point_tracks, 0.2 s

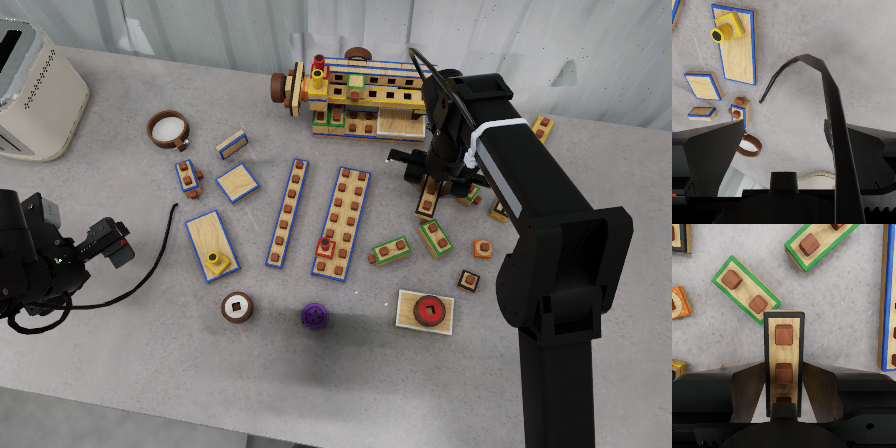R 167 -57 758, 0 39 92, -94 -31 13, 31. L -321 53 599, 4 -3 100, -84 54 5, 70. Camera 757, 0 -37 -93
0: (447.5, 154.8, 0.647)
1: (445.3, 195.8, 0.754)
2: (417.2, 187.2, 0.761)
10: (42.6, 275.2, 0.479)
11: (78.9, 279.2, 0.602)
12: (131.2, 244.7, 0.597)

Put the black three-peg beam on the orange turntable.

0: (490.8, 169.7, 0.622)
1: (472.7, 205.4, 0.733)
2: (460.9, 203.2, 0.734)
10: (42.6, 275.1, 0.479)
11: (78.9, 279.4, 0.602)
12: (131.2, 244.7, 0.597)
